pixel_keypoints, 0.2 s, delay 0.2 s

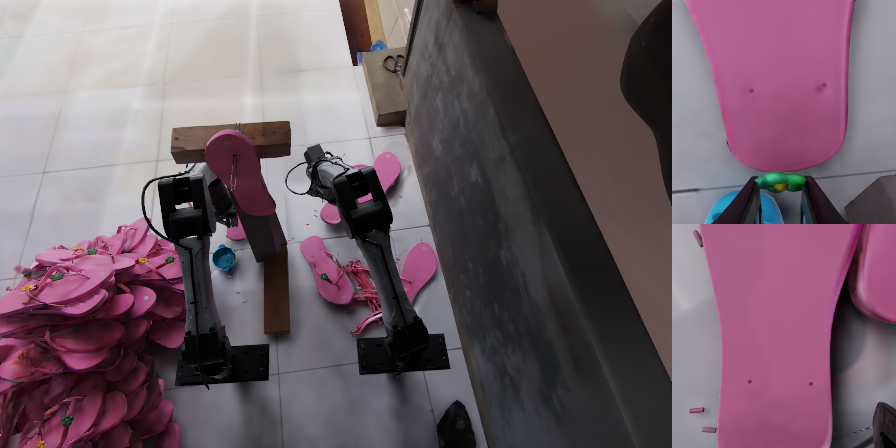R -3 -82 1175, 15 21 97, 89 40 -23, 97. L -330 -4 1159, 8 62 78, 99 -11 -1, 22. Camera 1089, 0 -46 -89

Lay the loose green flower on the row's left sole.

R493445500482451501516474499 L389457506405496501395499497
